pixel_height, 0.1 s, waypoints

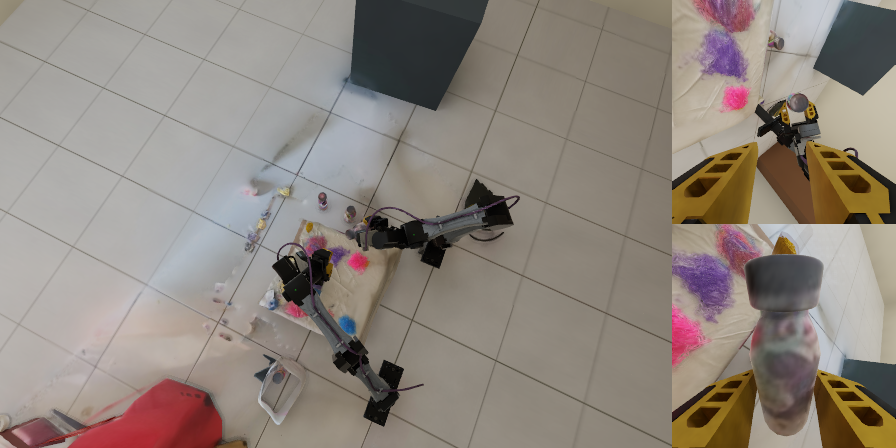R 124 1170 291, -58 70 41, -12 -58 81, 49. L -16 1090 160, 57 58 58, -1 -70 71, 43. Camera 1285, 1 97 25, 100 -1 0

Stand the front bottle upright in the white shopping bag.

R365231139506492515459 L337255203499501488501
